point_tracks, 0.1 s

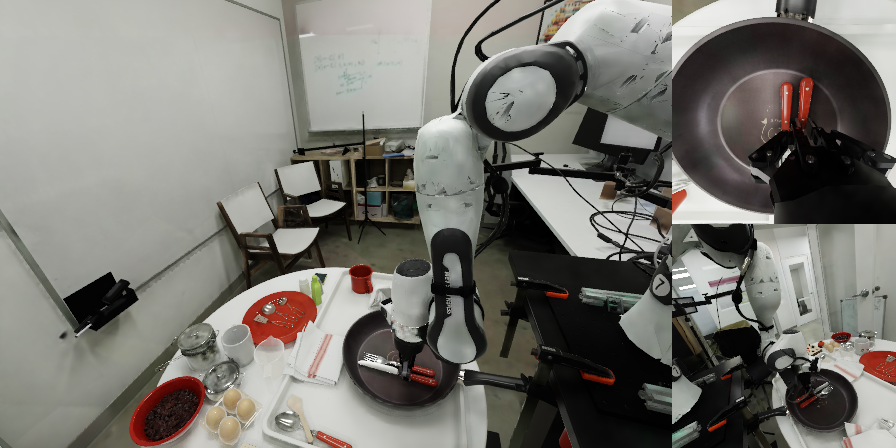R 185 393 726, 9 89 44, -35 45 -83, 15. Camera 712, -8 -90 -44
0: (407.5, 341.2, 0.673)
1: (407.4, 367.6, 0.741)
2: (405.5, 379.4, 0.712)

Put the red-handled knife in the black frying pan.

0: (407.4, 341.5, 0.672)
1: (406.5, 370.5, 0.733)
2: (405.5, 377.3, 0.717)
